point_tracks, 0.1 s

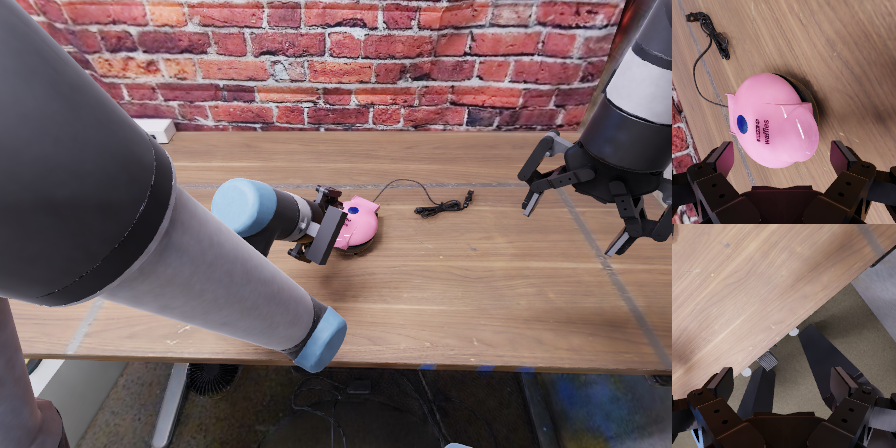R 272 4 425, -1 69 72, 74 49 -47, 85. L -13 7 729, 38 10 92, -41 91 7, 85. Camera 623, -2 -69 -72
0: (630.0, 138.7, 0.338)
1: (525.5, 206.4, 0.449)
2: (618.9, 251.2, 0.400)
10: (301.4, 220.8, 0.619)
11: (319.0, 251.2, 0.733)
12: (340.3, 203.6, 0.726)

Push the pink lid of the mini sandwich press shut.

0: (630.0, 138.8, 0.338)
1: (525.5, 206.5, 0.449)
2: (618.9, 251.3, 0.400)
10: (291.9, 206.3, 0.574)
11: (312.3, 241.1, 0.688)
12: (334.9, 190.2, 0.681)
